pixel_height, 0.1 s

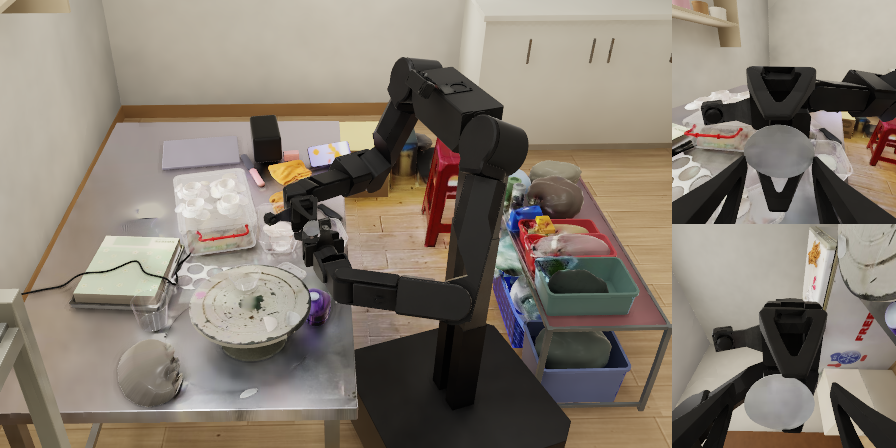R -61 1059 1521, 34 -2 -94, 0 100 -2, 74. L -58 1066 1514, -34 -2 94, 94 0 34, 50. Camera 1278, 0 56 83, 100 0 0

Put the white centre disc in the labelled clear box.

R314229220501500500501 L314234212500500500495
